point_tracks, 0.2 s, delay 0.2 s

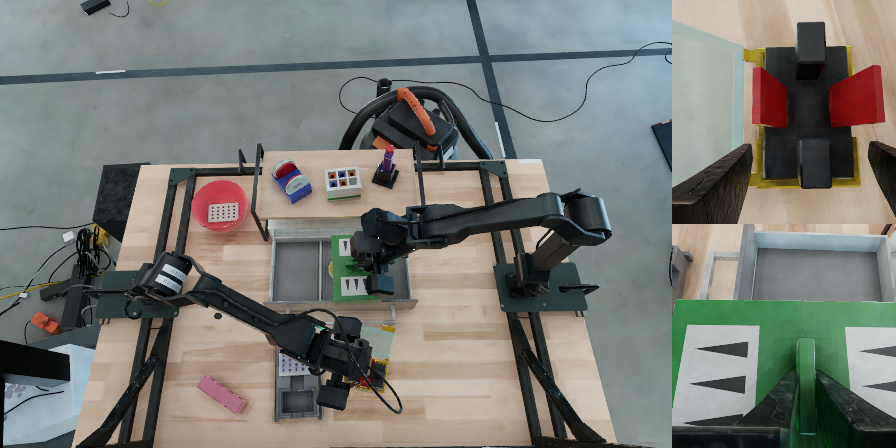R 49 92 921, -59 38 72, -4 -90 44, 8. L 40 327 909, 48 48 73, -22 87 -43, 63. Camera 1029, -3 -43 -90
0: (393.3, 246.4, 0.835)
1: (357.6, 269.7, 0.915)
2: (356.8, 258.2, 0.927)
10: (327.6, 355.3, 0.821)
11: (350.1, 387.5, 0.891)
12: (357.5, 349.7, 0.926)

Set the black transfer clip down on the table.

0: (393.4, 246.4, 0.835)
1: (357.5, 268.0, 0.917)
2: (357.0, 259.8, 0.925)
10: (333.8, 356.7, 0.812)
11: (355.9, 389.0, 0.883)
12: (363.1, 350.4, 0.919)
